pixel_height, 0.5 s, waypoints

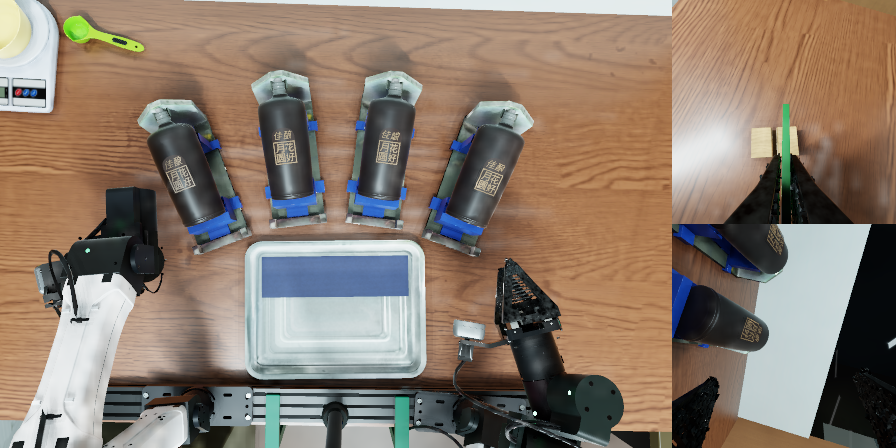R 246 632 -41, -23 23 95, -25 -95 17, 89. L -391 728 -43, -70 70 -10, -23 -8 97, 4. Camera 851, 0 100 4, 100 0 0

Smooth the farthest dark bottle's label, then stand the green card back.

R508272219500500500501 L087276104498490511496
